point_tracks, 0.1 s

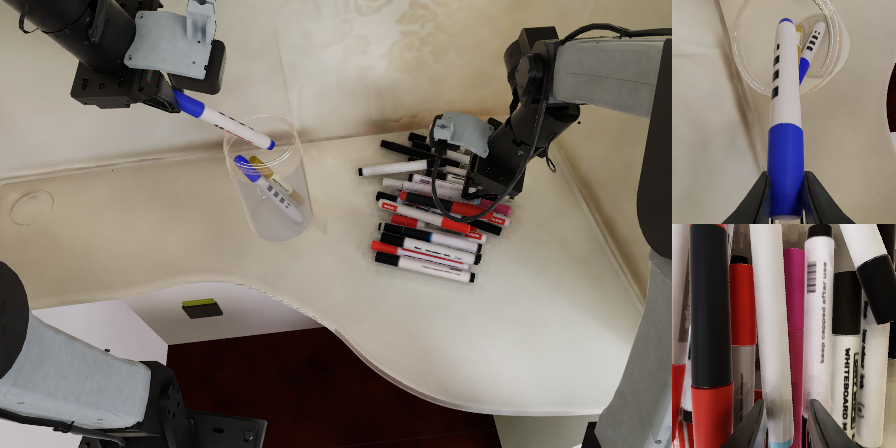R 197 -54 692, -26 43 86, 33 -80 50, 21. L -174 -135 498, 26 26 93, -12 96 -24, 16. Camera 600, -6 -55 -83
0: (519.8, 139.4, 0.589)
1: (468.1, 198.0, 0.682)
2: (473.2, 176.6, 0.703)
10: (84.9, 20.6, 0.386)
11: (167.4, 111.7, 0.493)
12: (174.2, 80.7, 0.502)

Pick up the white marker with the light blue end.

0: (513.7, 143.7, 0.596)
1: (463.7, 202.5, 0.688)
2: (467.9, 181.3, 0.709)
10: (140.6, 11.3, 0.411)
11: (191.6, 104.7, 0.518)
12: (198.1, 90.0, 0.525)
